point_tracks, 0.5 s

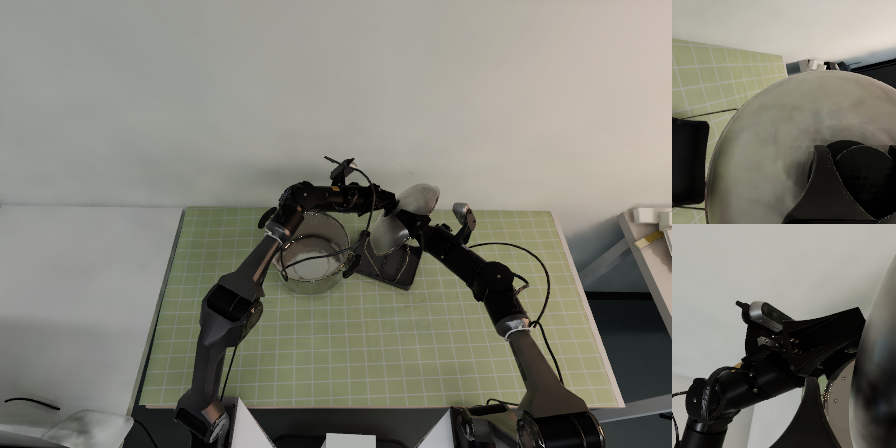R 155 -8 843, -61 -52 59, 46 38 80, 51. L 117 -55 919, 89 0 47, 45 -27 -85, 36. Camera 1064, 0 -53 -85
0: (451.0, 251.9, 0.772)
1: (402.3, 214.0, 0.815)
2: (412.4, 226.6, 0.872)
10: (340.7, 199.1, 0.863)
11: (392.1, 196.6, 0.895)
12: (379.0, 204.3, 0.943)

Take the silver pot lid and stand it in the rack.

0: (444.7, 246.1, 0.783)
1: (397.4, 208.7, 0.827)
2: (407.7, 221.0, 0.883)
10: (340.7, 199.1, 0.863)
11: (387.7, 199.2, 0.911)
12: (383.0, 201.9, 0.928)
